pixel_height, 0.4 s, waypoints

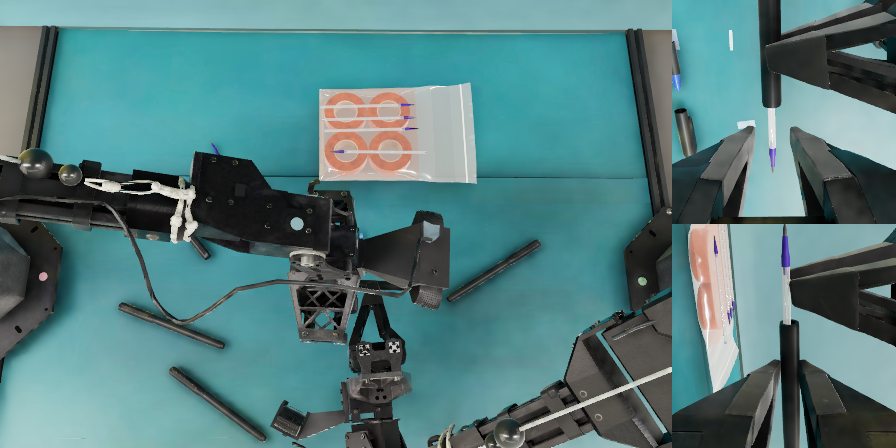R 38 698 135, -9 -1 100, -1 -100 -1, 9. L -2 684 147, 10 99 0, -6 1 -100, 19. Camera 801, 0 95 30, 100 0 0

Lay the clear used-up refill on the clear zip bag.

R370294104500500500491 L332284111501500501502
